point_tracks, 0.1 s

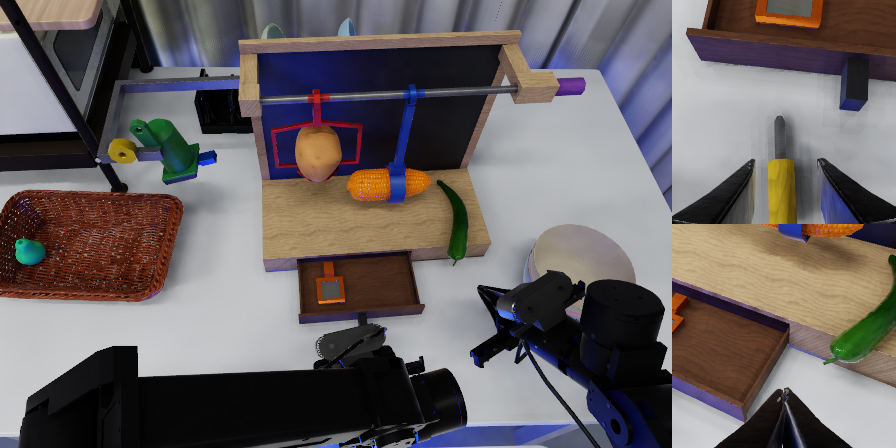R 197 92 609, -45 -33 83, 86 -41 30, 0. L 17 192 650, -16 -7 98, 97 -18 15, 29. Camera 699, 3 -55 -84
0: (562.9, 343.0, 0.509)
1: (479.0, 296.8, 0.606)
2: (490.5, 289.9, 0.612)
10: (366.9, 397.5, 0.531)
11: (364.5, 356.3, 0.653)
12: (330.7, 363.9, 0.646)

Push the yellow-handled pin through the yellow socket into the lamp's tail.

0: (563.9, 342.4, 0.507)
1: (479.7, 294.7, 0.602)
2: (491.5, 287.6, 0.608)
10: (366.8, 397.4, 0.531)
11: (364.8, 356.2, 0.653)
12: (330.4, 364.0, 0.646)
